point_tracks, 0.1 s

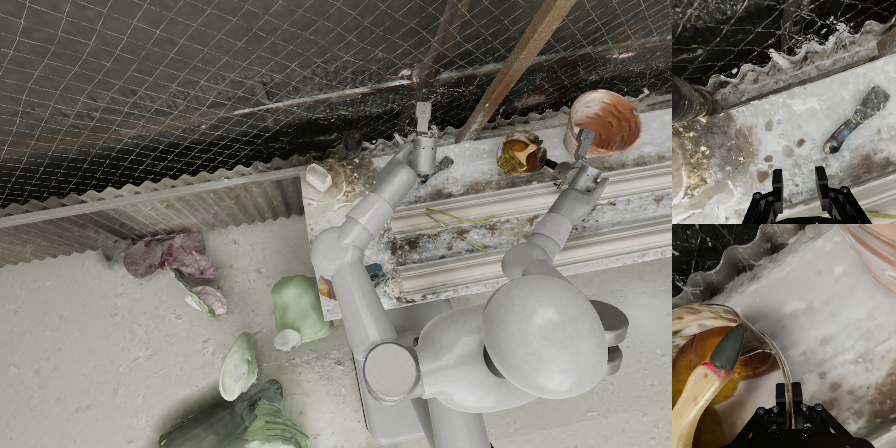R 745 -229 1414, 1 -39 92, 93 35 14, 5. L 238 -216 1240, 6 -18 98, 100 6 -5, 28. Camera 1357, 1 -27 -96
0: (560.9, 168.9, 1.304)
1: (540.7, 158.8, 1.413)
2: (546.6, 161.4, 1.416)
10: (417.1, 155.6, 1.122)
11: (419.4, 155.8, 1.239)
12: (404.0, 155.0, 1.242)

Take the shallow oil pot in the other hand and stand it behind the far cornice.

0: (561.1, 169.3, 1.309)
1: (541.6, 159.5, 1.418)
2: (546.3, 161.6, 1.421)
10: (417.1, 155.7, 1.123)
11: (419.6, 155.9, 1.239)
12: (403.7, 155.1, 1.242)
